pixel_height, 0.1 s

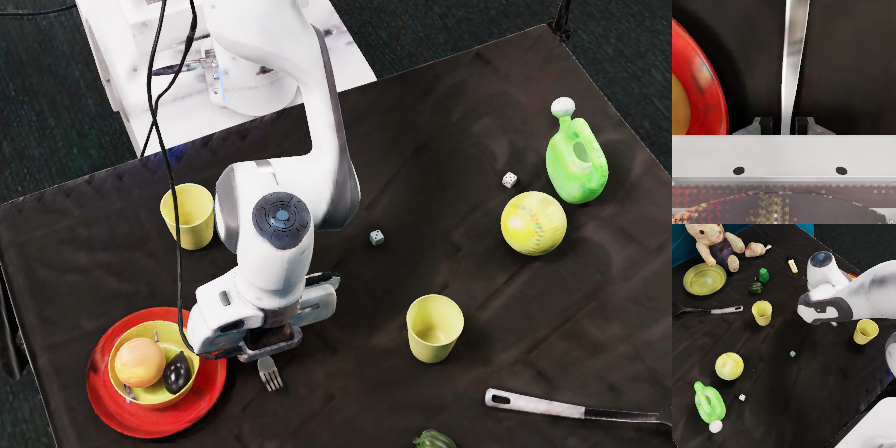R -105 1105 532, -16 98 -7, 90 18 40, 21. Camera 1126, 0 84 55, 100 0 0

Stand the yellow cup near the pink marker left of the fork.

R259339023500500500501
